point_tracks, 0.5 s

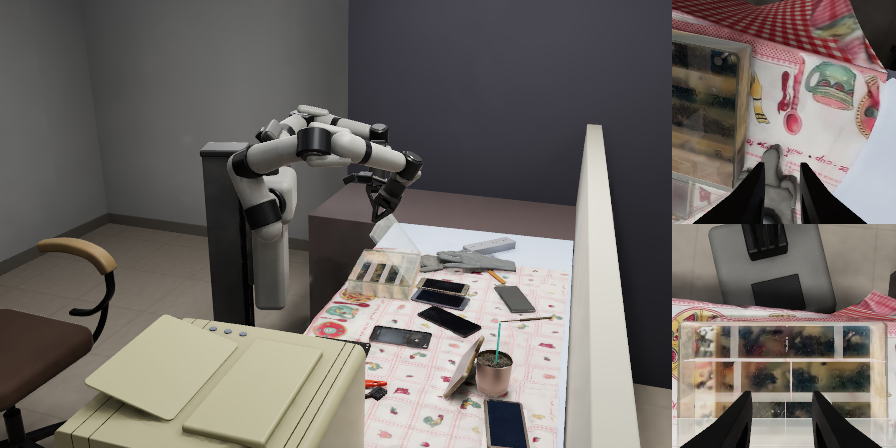R 119 -19 1881, -46 78 41, 25 -33 91, 30. L 130 -55 2077, -2 99 13, 10 -13 99, 17. Base. Camera 829, 0 -94 -34
0: (396.7, 184.6, 1.832)
1: (374.7, 220.3, 1.859)
2: (377.9, 214.8, 1.904)
10: (377.1, 170.2, 2.061)
11: (376.3, 206.6, 2.095)
12: (375.8, 207.8, 2.058)
base: (0.000, 0.000, 0.000)

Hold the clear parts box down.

0: (386.4, 187.5, 1.841)
1: (369.4, 224.4, 1.874)
2: (371.8, 220.5, 1.906)
10: (377.1, 170.3, 2.061)
11: (376.3, 206.6, 2.096)
12: (375.8, 207.8, 2.058)
base: (0.000, 0.000, 0.001)
